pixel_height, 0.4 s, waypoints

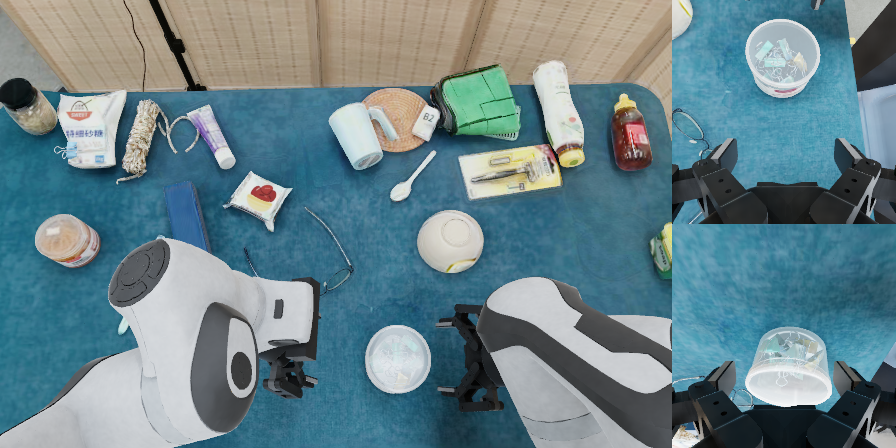R 151 745 78, -52 85 10, -3 10 -100, 85. L -46 700 86, 41 91 -9, -4 -8 -100, 85. Camera 828, -1 93 37, 100 2 0

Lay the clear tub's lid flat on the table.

R443356087500500501500 L344354095498498489500
